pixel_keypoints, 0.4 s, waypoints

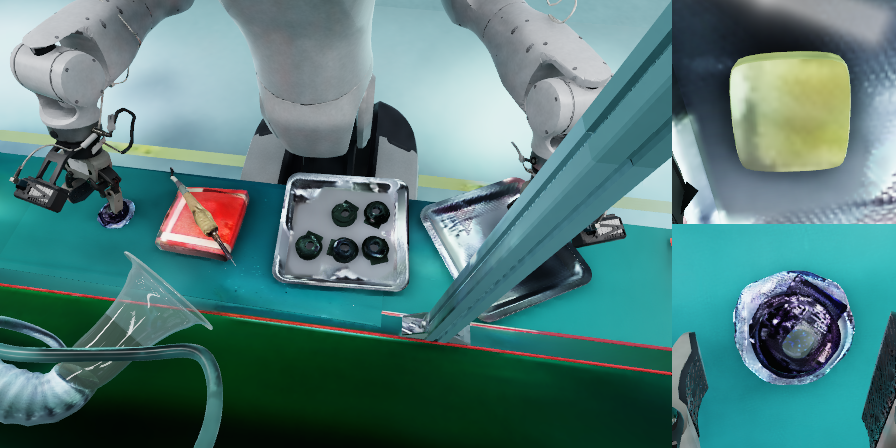R -440 -39 742, -13 76 64, -94 -30 17, 72. L 345 24 700, 8 77 63, -97 19 -11, 93. Camera 687, 0 -48 -88

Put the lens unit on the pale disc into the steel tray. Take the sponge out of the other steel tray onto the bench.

R260389546297478544258462539 L699435555656524551708508548
